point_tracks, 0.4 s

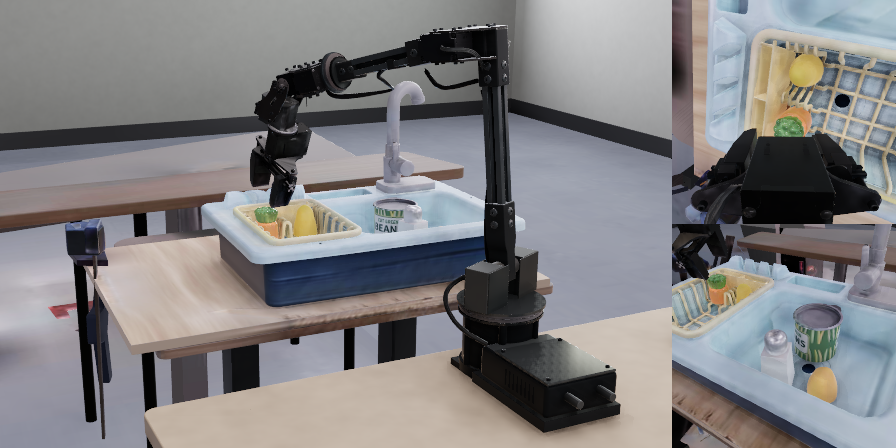R -91 -50 1330, -19 82 54, 52 55 -66, 46. Camera 450, 0 -96 -28
0: (283.4, 109.5, 1.265)
1: (257.9, 174.7, 1.351)
2: (280.9, 200.1, 1.308)

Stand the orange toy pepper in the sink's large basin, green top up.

0: (280.7, 112.5, 1.264)
1: (255.7, 177.9, 1.350)
2: (279.0, 203.2, 1.306)
